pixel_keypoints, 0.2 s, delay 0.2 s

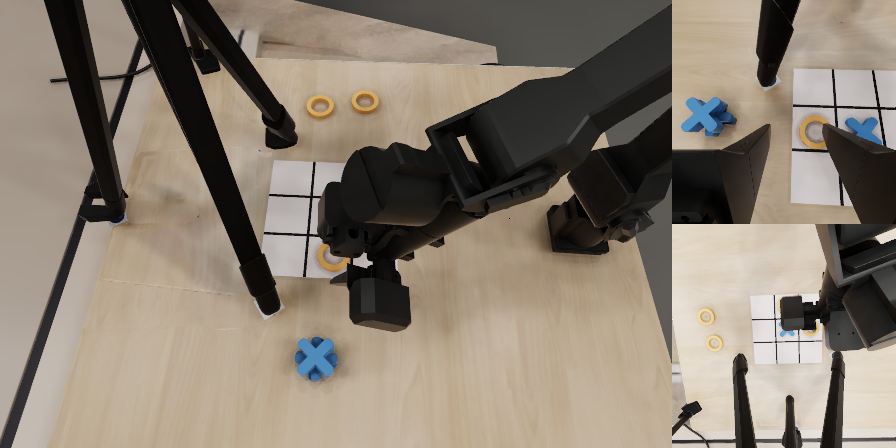R 4 41 523, -57 38 73, 1 -89 46, 47. Camera 544, 0 -46 -89

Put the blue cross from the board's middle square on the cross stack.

R574407619510510603510437599
